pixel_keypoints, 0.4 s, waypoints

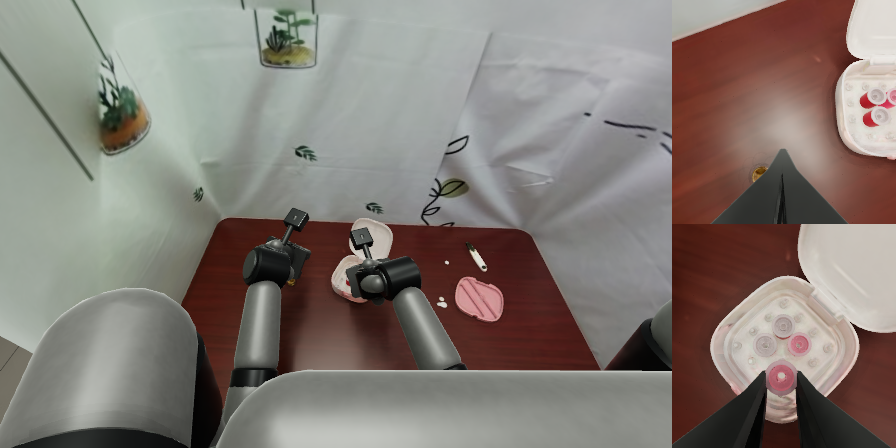R 62 131 742, -18 17 97, 95 -23 22, 20. L -89 83 742, 31 12 94, 88 34 -34, 0. Base. Camera 697, 0 -69 -72

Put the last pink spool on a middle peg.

R539581503518583504530577502 L440549500 B500500500
